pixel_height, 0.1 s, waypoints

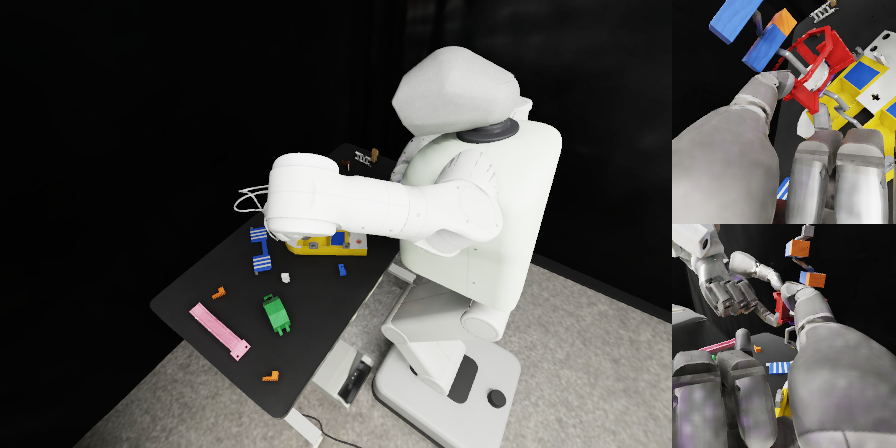R 61 671 720, -78 -53 -33, 12 -65 75, 49, tips -52 -67 200, -49 -127 200, -24 -79 96, -4 -83 91, 16 -88 80. L -77 680 702, 46 13 88, -3 99 -13, 30, tips -45 75 197, -45 115 198, -25 76 100, -5 79 94, 14 83 85. Camera 935, 0 74 67, 100 0 0

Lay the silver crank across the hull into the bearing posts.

R355199258507505496503t501499500i500500500r500500500l500500500 L315203244499500500486t500500500i500500500
